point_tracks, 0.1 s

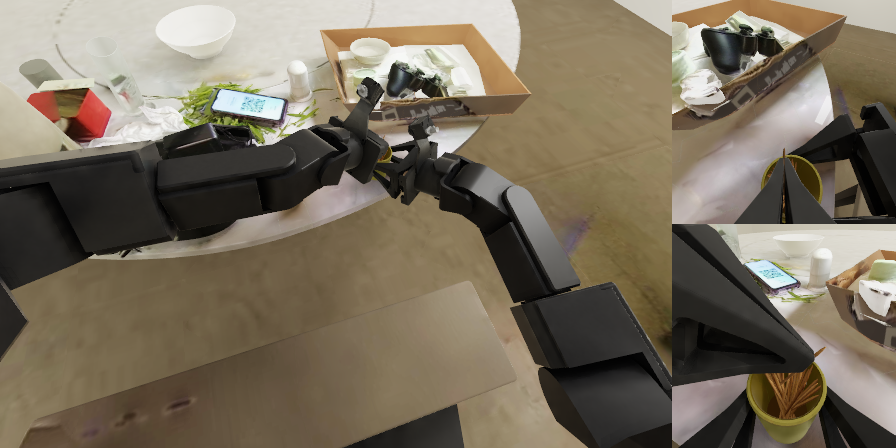R 79 -117 554, -75 -37 54, 62 -68 39, 45. L 74 -142 525, 62 -32 71, 72 60 -36, 0. Base. Camera 455, -1 -50 -86
0: (439.7, 179.7, 0.489)
1: (368.8, 171.3, 0.541)
2: (388.5, 150.5, 0.567)
10: (335.4, 153.1, 0.439)
11: (382.6, 146.0, 0.521)
12: (373.8, 140.2, 0.529)
base: (0.000, 0.000, 0.000)

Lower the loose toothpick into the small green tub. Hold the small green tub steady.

0: (439.7, 179.7, 0.489)
1: (369.4, 170.6, 0.542)
2: (387.9, 151.2, 0.566)
10: (337.2, 153.4, 0.439)
11: (384.4, 146.2, 0.520)
12: (375.7, 140.4, 0.528)
base: (0.000, 0.000, 0.001)
